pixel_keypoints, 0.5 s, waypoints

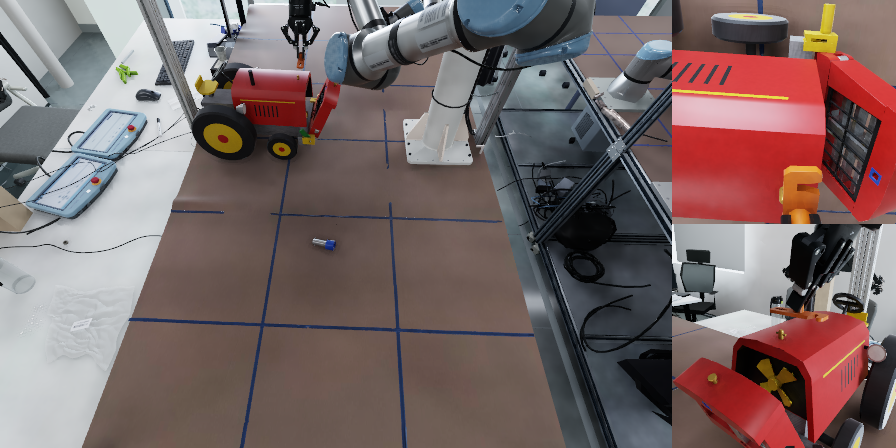R 52 -636 1310, -82 57 3, -51 -75 42, 15. L -123 -591 1196, -3 88 47, 100 4 -1, 15. Camera 1009, 0 -56 -83

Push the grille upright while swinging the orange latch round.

R539225498514255499511250497 L462203522466261517460261518
